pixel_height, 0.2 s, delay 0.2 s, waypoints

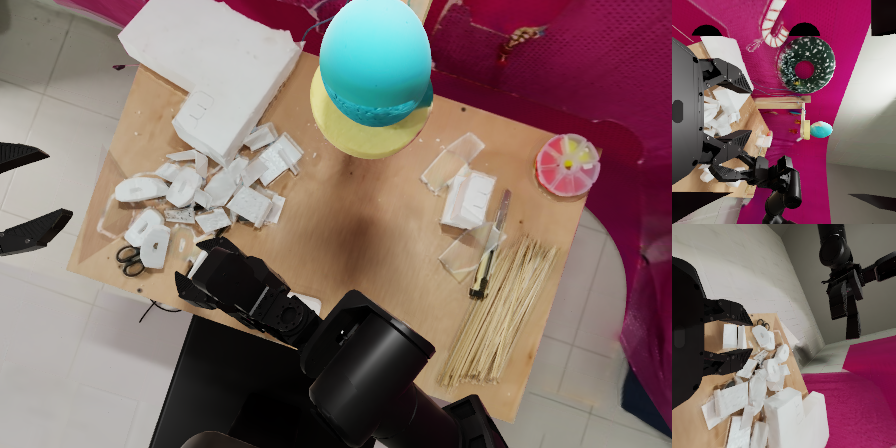R -220 644 -38, -75 62 24, 50 30 81, 47. L -342 498 68, 90 18 39, 40 0 -92, 74. Camera 749, 0 100 4, 100 0 0

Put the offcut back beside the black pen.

R196261080499501492489 L053183250500500500501
